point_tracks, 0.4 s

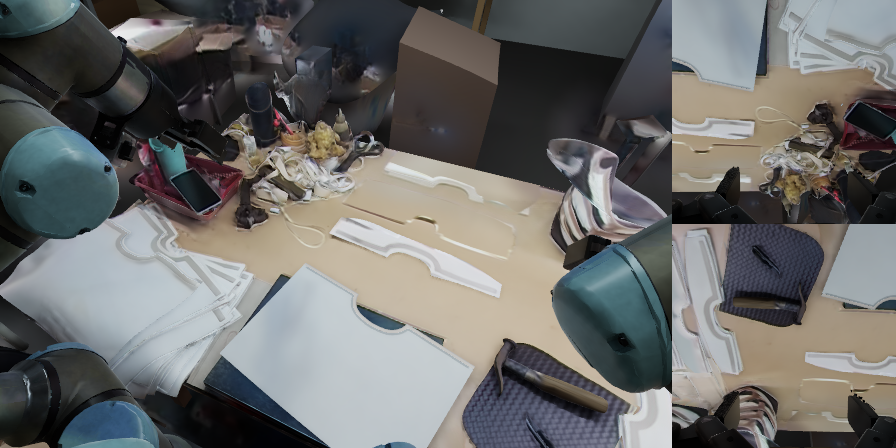R 339 73 484, 21 31 93, -92 -27 29, 87. L -218 -116 643, 20 26 95, -92 -29 27, 87. Camera 816, 0 -70 -72
0: (677.8, 263.1, 0.373)
1: (671.7, 299.8, 0.469)
2: (571.2, 271.2, 0.500)
10: (151.0, 111.3, 0.529)
11: (171.5, 142.6, 0.657)
12: (227.3, 159.0, 0.628)

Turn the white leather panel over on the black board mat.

0: (638.8, 282.8, 0.399)
1: (636.0, 319.0, 0.494)
2: (551.1, 291.9, 0.523)
